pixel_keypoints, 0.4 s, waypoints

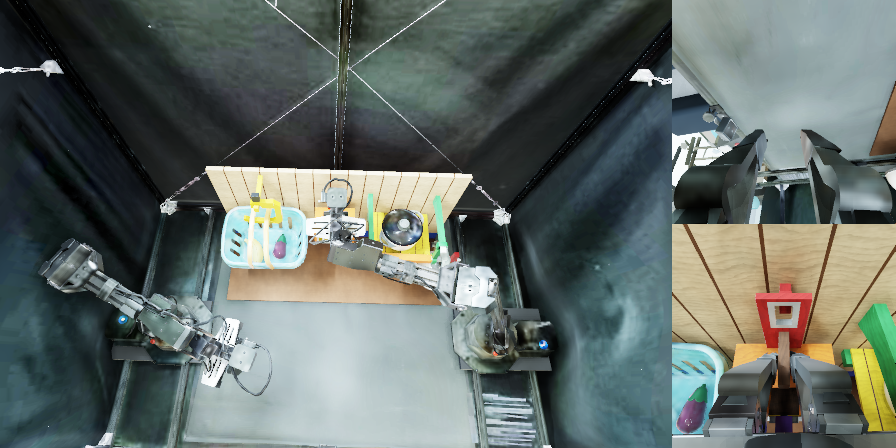R -2 -29 1071, 0 -44 90, 100 2 1, 10. L -225 342 968, 46 50 74, 27 -87 42, 27. Camera 1228, 2 -44 -90

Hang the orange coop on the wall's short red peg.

R499510504496481503502482503 L378684500415687502406719498
